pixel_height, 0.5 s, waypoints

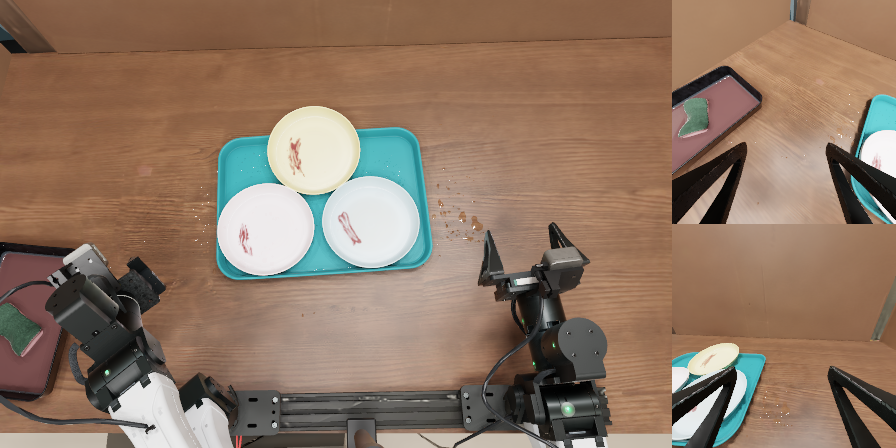R 258 696 224, -12 2 99, 99 0 12, 94. L -371 751 175, -45 64 63, 80 -3 60, 81. Camera 898, -2 94 33, 100 2 0

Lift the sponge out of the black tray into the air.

L041324125466454467499
